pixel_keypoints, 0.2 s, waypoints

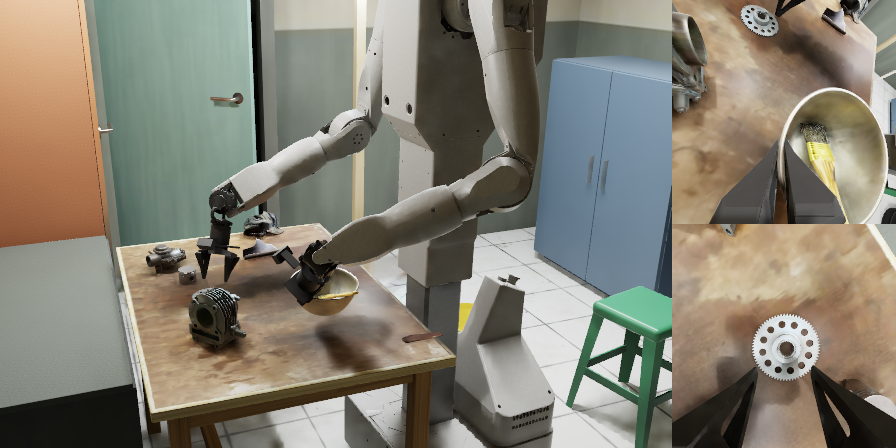R -339 146 2020, -11 99 -4, -97 -9 24, 63. L -89 177 1776, -27 47 84, 66 -55 51, 7. Base. Camera 883, 0 -94 -34

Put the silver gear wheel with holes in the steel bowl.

R384521500394588499365582501 L475574509467600507461607509 B500500500
